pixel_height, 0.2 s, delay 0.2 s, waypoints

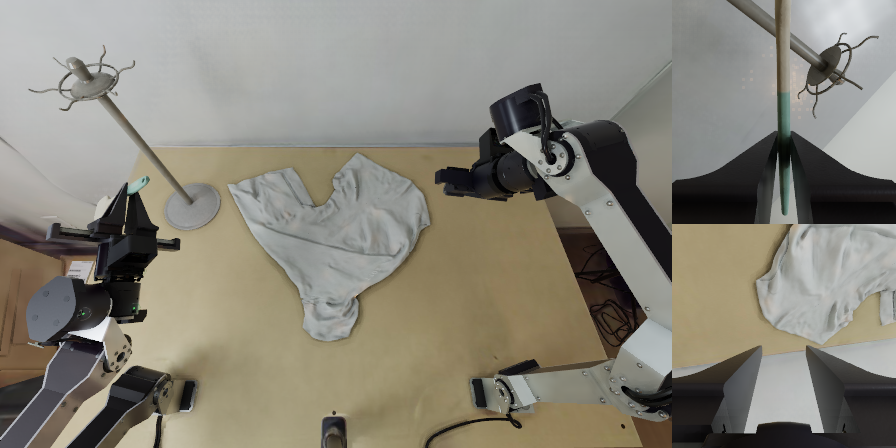R 238 462 311, -14 91 39, -99 -15 1, 41. L -328 390 259, -7 -22 97, -57 -79 -22, 8. Camera 702, 1 89 46, 100 -1 0

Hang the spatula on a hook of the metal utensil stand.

R461190241502502499501 L088181332499489491492
